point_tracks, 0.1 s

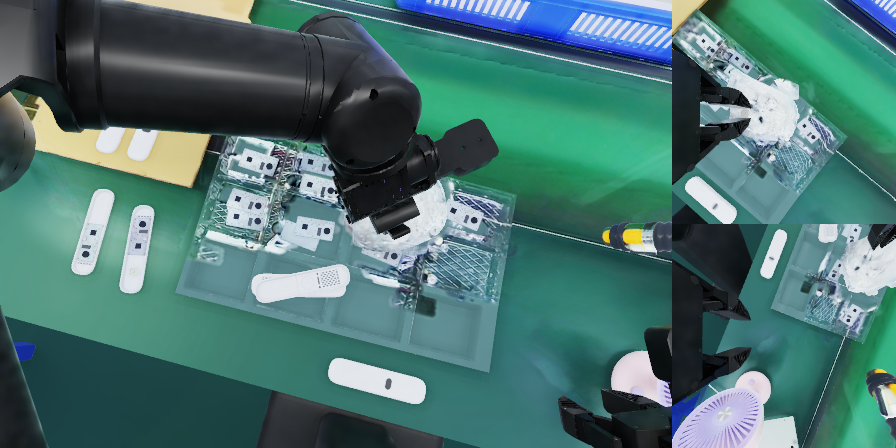R 318 229 518, -3 11 99, 99 -12 5, 49. L 70 -16 617, 9 14 99, 41 90 -17, 17. Camera 692, 1 -27 -96
0: (667.2, 446.3, 0.399)
1: (561.5, 409.0, 0.517)
2: (614.0, 401.3, 0.520)
10: (384.3, 196.2, 0.498)
11: (387.7, 224.1, 0.613)
12: (377.3, 202.1, 0.620)

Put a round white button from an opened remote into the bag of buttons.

0: (667.2, 446.3, 0.399)
1: (561.3, 409.1, 0.517)
2: (614.1, 401.2, 0.520)
10: (396.5, 200.6, 0.508)
11: (395.9, 223.0, 0.624)
12: (389.2, 209.4, 0.628)
